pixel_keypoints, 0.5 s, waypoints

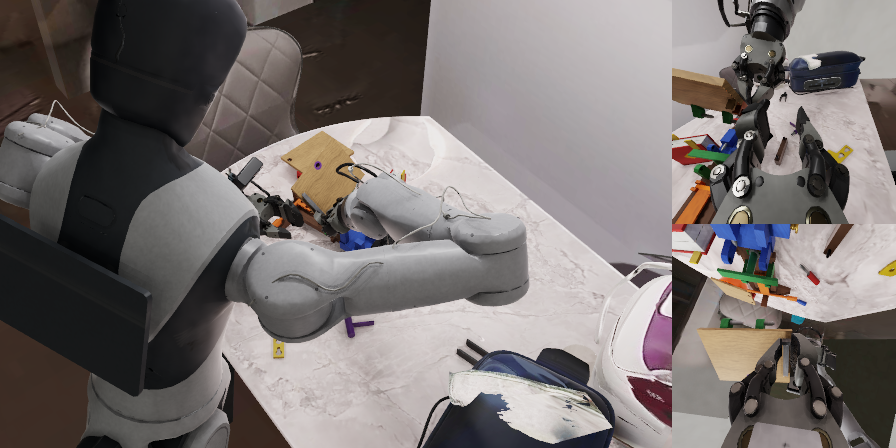R -16 -11 1679, -38 8 92, -57 76 -30, 11. L -86 4 1658, 85 29 -44, -50 70 -51, 33. Camera 1398, 0 -69 -72

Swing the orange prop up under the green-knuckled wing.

R496436550485462546479471547 L396476511442513519455488528
